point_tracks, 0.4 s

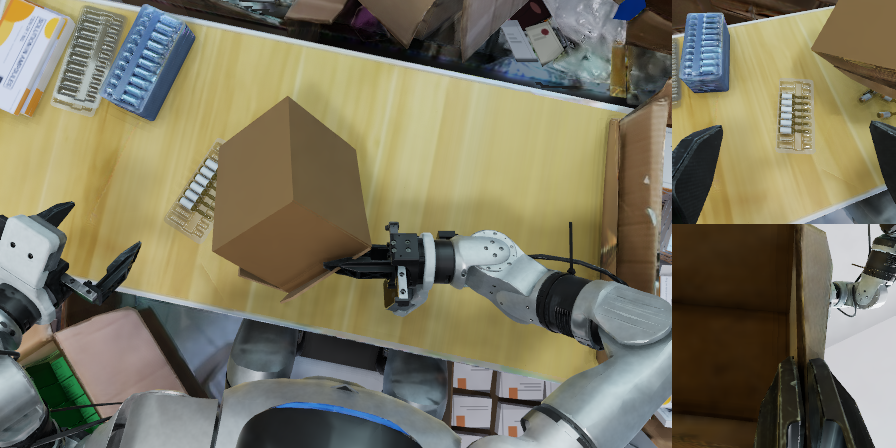R -4 41 677, -100 -1 -2, 1 81 -59, 3. L -253 6 656, 45 -62 64, 85 51 -11, 82. Camera 866, 0 -9 -100
0: (440.9, 261.3, 0.679)
1: (332.7, 252.2, 0.683)
2: (332.8, 269.7, 0.670)
10: (11.0, 309.8, 0.579)
11: (138.7, 254.5, 0.650)
12: (61.1, 205.9, 0.661)

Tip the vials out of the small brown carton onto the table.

0: (447.1, 274.0, 0.672)
1: (344.7, 234.5, 0.671)
2: (341.7, 247.1, 0.657)
10: (10.6, 309.5, 0.579)
11: (138.6, 254.1, 0.649)
12: (61.2, 204.7, 0.660)
